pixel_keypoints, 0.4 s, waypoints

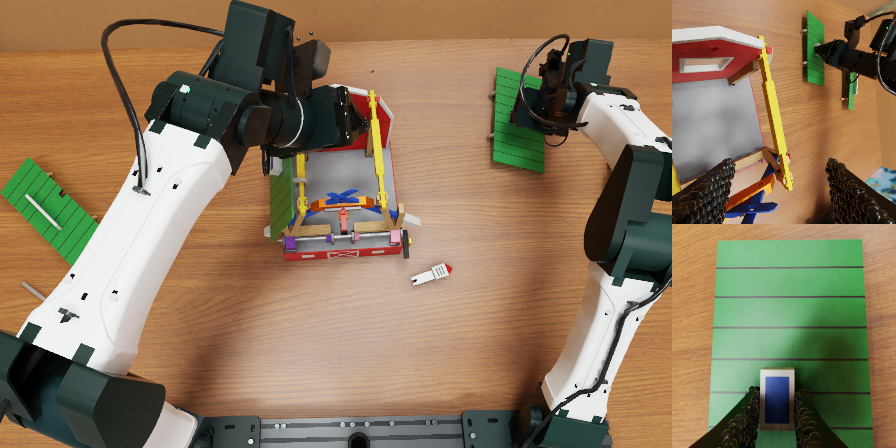R 362 -214 883, -10 -19 98, 97 22 14, 20. L 7 -123 593, 59 -7 80, 80 -6 -60, 59. Camera 789, 0 -35 -94

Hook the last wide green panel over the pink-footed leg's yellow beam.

R724321471682324476694330474 L442345500532352498481369502
